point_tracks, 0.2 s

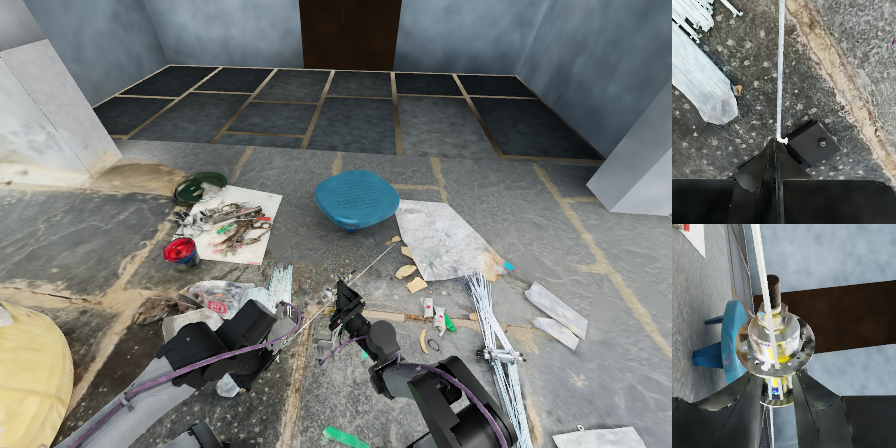R 7 176 749, -67 -60 43, 10 -65 -75, 22. L -179 339 615, 20 48 85, 74 49 -46, 0. Camera 876, 0 -70 -71
0: (370.3, 320.7, 0.698)
1: (337.8, 291.5, 0.765)
2: (339.4, 284.3, 0.733)
10: (228.3, 372.8, 0.513)
11: (259.7, 377.1, 0.610)
12: (254.3, 370.5, 0.620)

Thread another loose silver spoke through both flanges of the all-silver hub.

0: (370.3, 320.7, 0.698)
1: (338.2, 289.6, 0.757)
2: (339.0, 286.2, 0.742)
10: (227.5, 374.3, 0.514)
11: (258.9, 378.6, 0.611)
12: (253.6, 371.9, 0.620)
